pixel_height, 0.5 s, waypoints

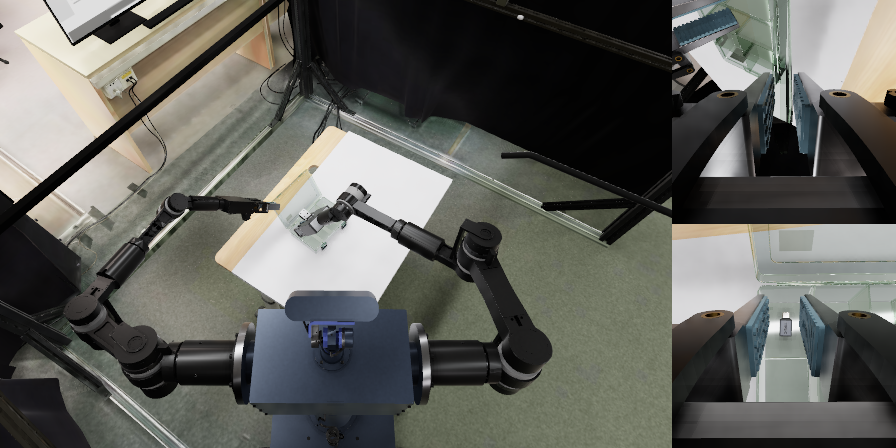R -124 1287 727, -41 85 34, 64 0 77, 21. L -217 1231 780, 71 61 35, -68 48 55, 13. Camera 1366, 0 87 50, 100 0 0

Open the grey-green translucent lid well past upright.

R302226091501500500529 L274205137500500500496
